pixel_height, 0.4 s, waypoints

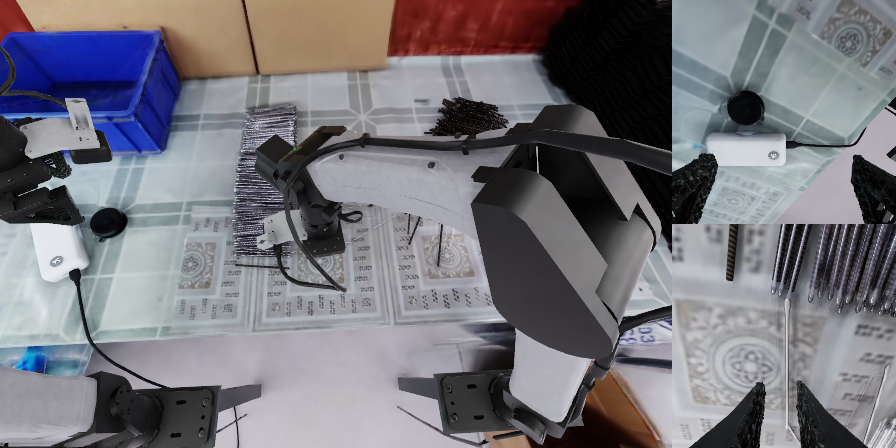R -17 524 215, 1 100 0, -18 0 98, 24. L -380 370 228, 0 100 -1, 52 -1 -85, 93. Camera 549, 1 90 44, 100 -2 0

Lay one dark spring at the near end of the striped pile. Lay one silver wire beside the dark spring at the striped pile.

R326246011499500499499 L066194178500500500501
